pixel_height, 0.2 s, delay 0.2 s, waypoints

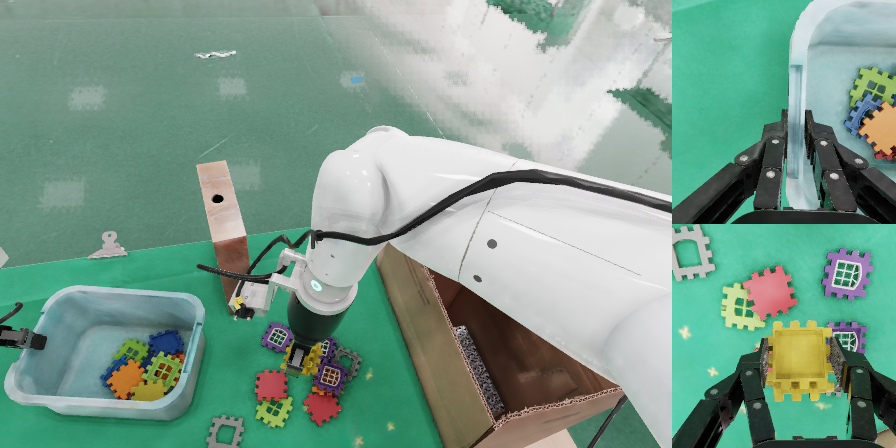R -2 638 252, -13 99 4, 24 -1 97, 50. L -408 637 255, 7 95 31, 100 -7 -3, 13. Camera 745, 8 77 64, 100 -10 0

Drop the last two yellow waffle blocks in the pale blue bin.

R290354110499500501475 L033343108499500500490
